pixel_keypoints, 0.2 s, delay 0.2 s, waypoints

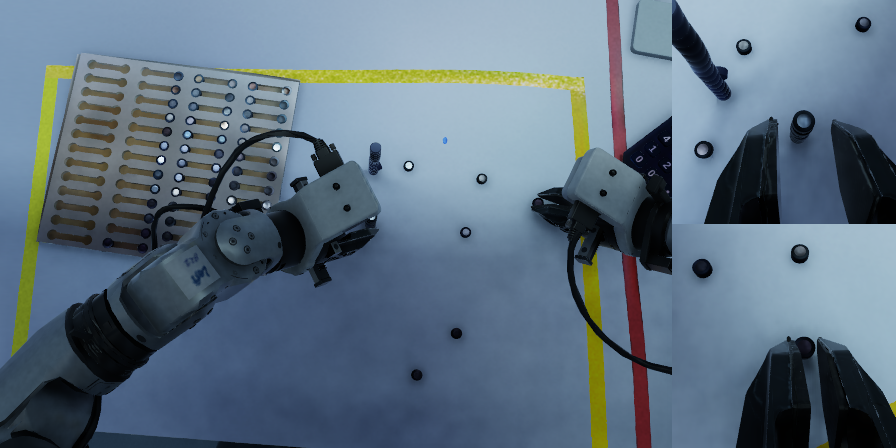R 209 -20 680, -62 -19 76, 46 -87 16, 9. L 26 -5 655, 67 -17 72, 44 88 -20, 24. Camera 689, -3 -19 -98

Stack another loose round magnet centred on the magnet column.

R811512476688486479696459476 L424530494530528493508462495
